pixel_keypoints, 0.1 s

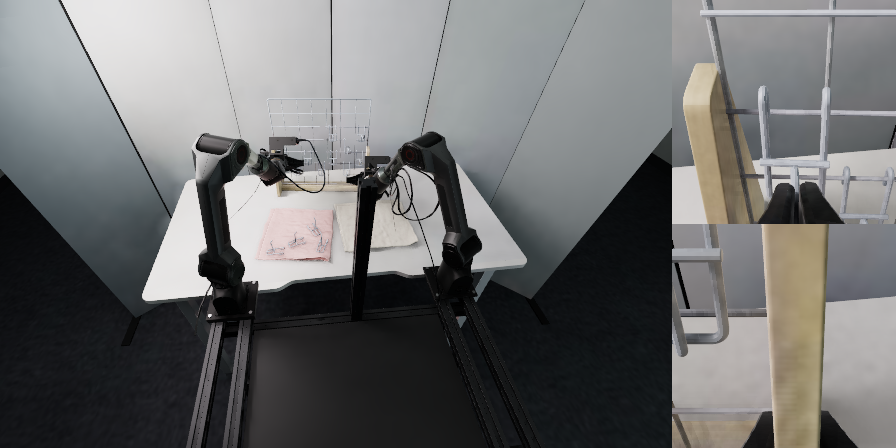R 120 -188 1186, 1 -34 94, 100 0 -1, 11. L -193 -234 1099, -3 -39 92, 100 -2 2, 2. Camera 780, 0 -72 -70

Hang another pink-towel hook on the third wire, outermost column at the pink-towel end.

R534438500528428500533428500 L442414512448403510445403510
